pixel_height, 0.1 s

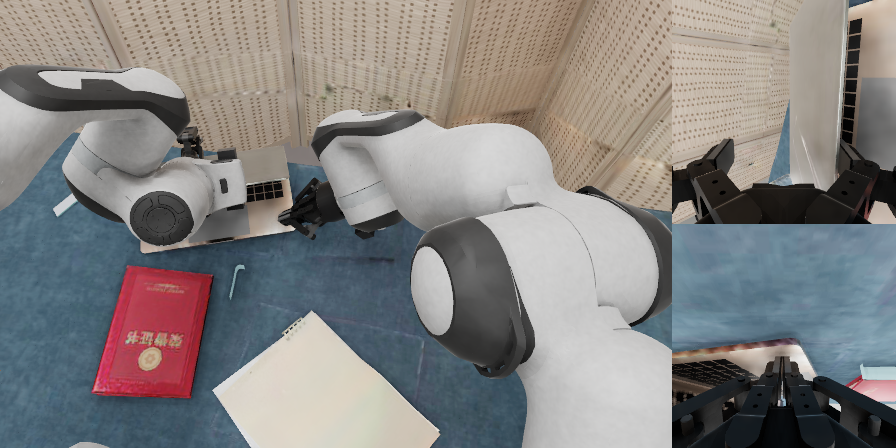R -93 871 519, -75 66 10, -12 0 -99, 1. L -237 748 549, -10 68 73, 10 74 -67, 85. Camera 903, 0 87 50, 100 0 0

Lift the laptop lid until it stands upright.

R287220017500503498499 L194136193502499501500
